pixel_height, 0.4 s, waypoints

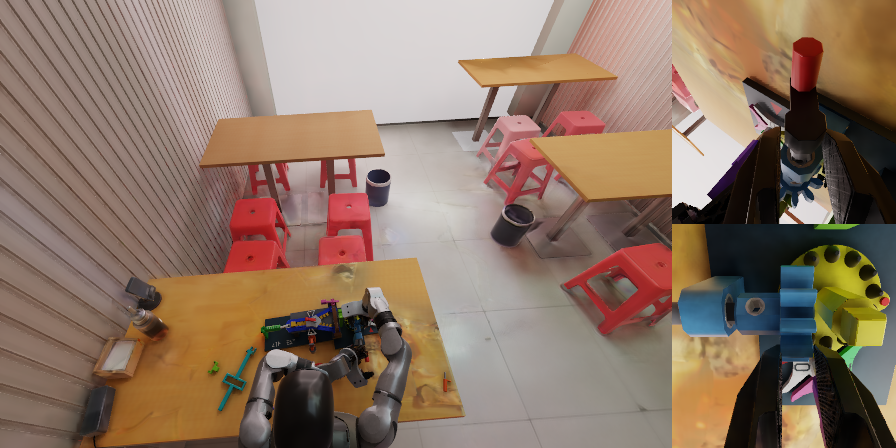R 60 1011 435, -19 98 -2, -14 -1 99, 16. L 51 1026 338, 44 72 54, -81 58 -12, 21. Camera 1085, -2 74 67, 100 3 0

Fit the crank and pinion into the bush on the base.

R362322073498499500484 L361351058500500500486
